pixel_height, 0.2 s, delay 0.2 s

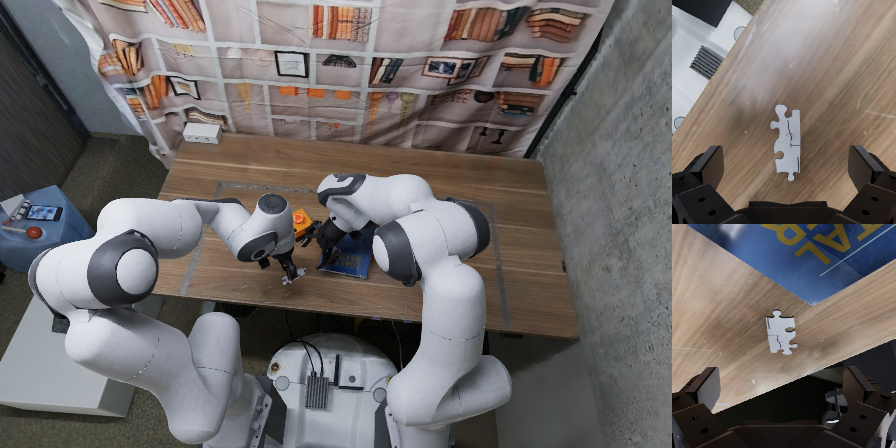R -72 1142 603, -61 70 -37, 52 0 -85, 85. L -150 1114 553, -1 100 -1, -51 0 86, 85. Camera 1219, 1 84 54, 100 -1 0

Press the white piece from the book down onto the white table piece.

R311257077500500499499 L284266105500500500499
